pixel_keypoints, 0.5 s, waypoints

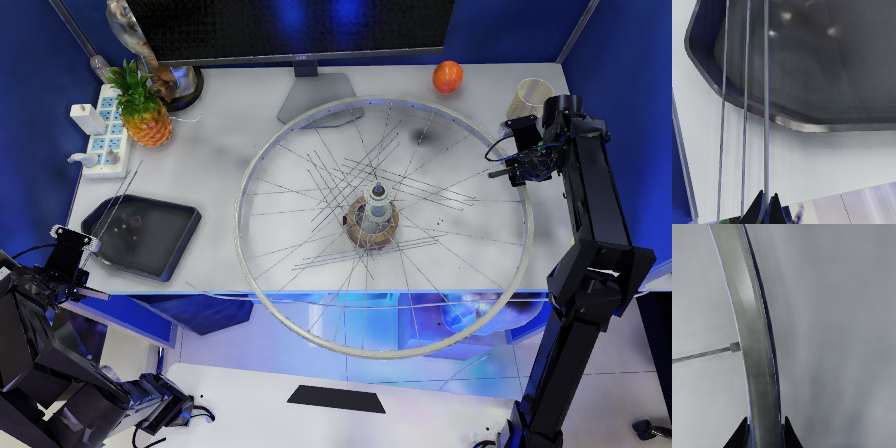R 376 -101 928, -2 13 99, 97 -23 5, 12. L -495 93 859, -8 -16 98, 92 36 13, 1. Camera 886, -2 -41 -91

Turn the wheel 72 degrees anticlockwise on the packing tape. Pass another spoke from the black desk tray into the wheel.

R699395509665423507674419508 L213600500251573500243570500
